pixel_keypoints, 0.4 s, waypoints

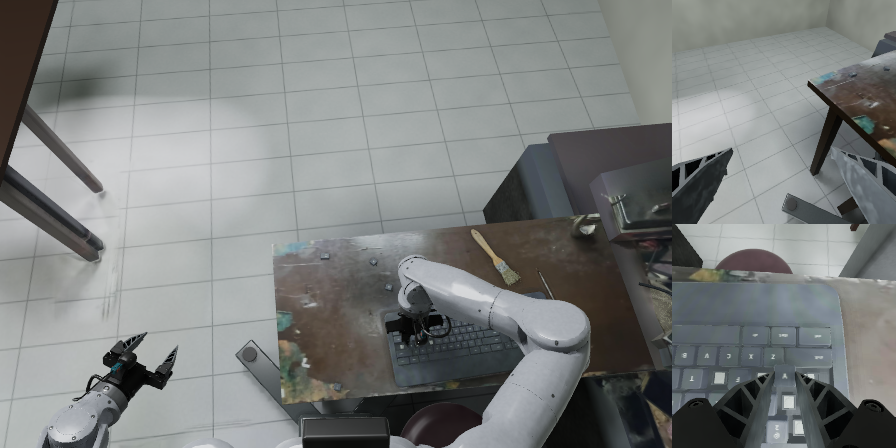R 197 311 1189, 4 75 66, -99 12 -8, 15. L -398 271 1035, 27 -46 84, 93 33 -12, 78. Camera 1251, 1 -40 -91

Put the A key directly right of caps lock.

R579635504580676503570678504
